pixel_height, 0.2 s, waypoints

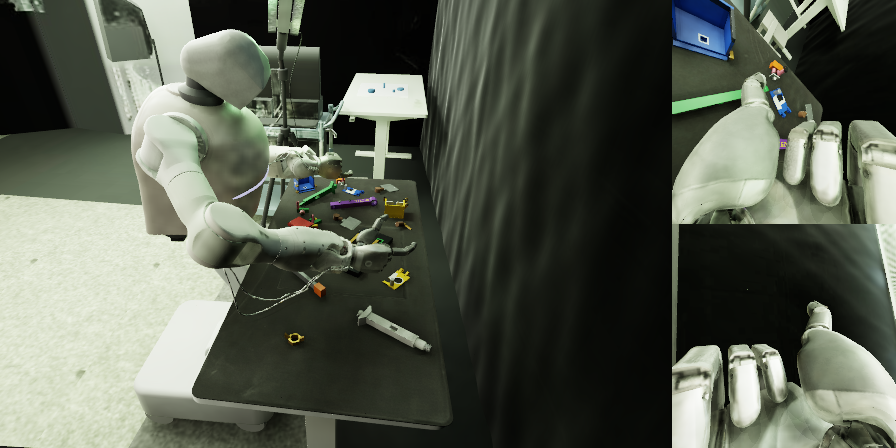R 169 630 949, 61 -11 78, -68 -58 45, 95, tips -67 -41 197, -71 -154 195, -28 -80 96, -7 -84 89, 10 -90 78. L -5 674 1495, 18 28 94, 98 -10 -16, 99, tips -57 40 196, -60 156 196, -26 77 97, -6 79 93, 13 85 83. Camera 816, 0 53 85, 100 0 0

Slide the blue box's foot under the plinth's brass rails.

L321170116484475505500
